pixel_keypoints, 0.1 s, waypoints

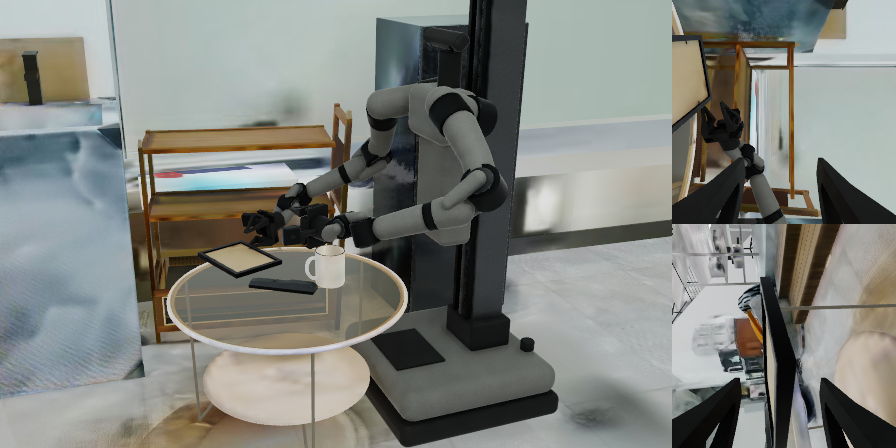R -262 44 2233, -61 43 -66, 11 88 47, 49. L -105 -15 1852, -70 -24 67, 0 -94 -34, 45. Camera 822, 0 -94 -34

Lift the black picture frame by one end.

R432511493404516491406543487 L491509499458471499458511500
